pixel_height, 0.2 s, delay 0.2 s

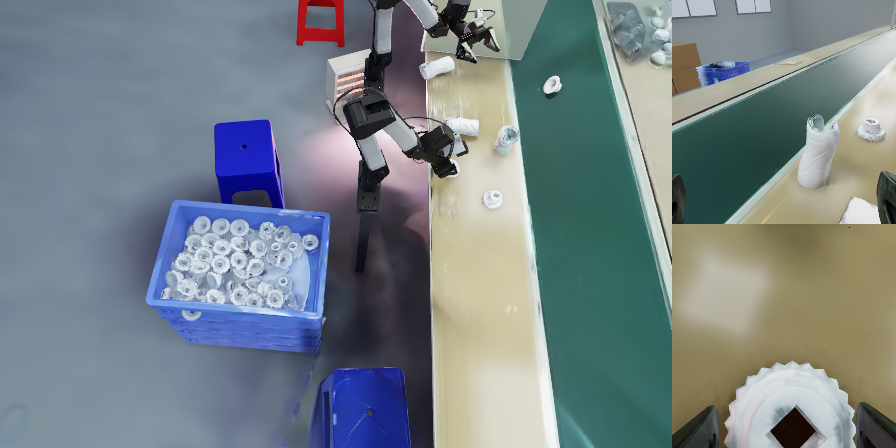R 399 1359 933, 67 71 19, 26 1 -96, 67. L 512 1165 1255, 53 2 -85, -85 3 -53, 94. Camera 1389, 0 89 46, 100 0 0

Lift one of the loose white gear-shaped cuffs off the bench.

R451164030500500500499 L477061233497524503501
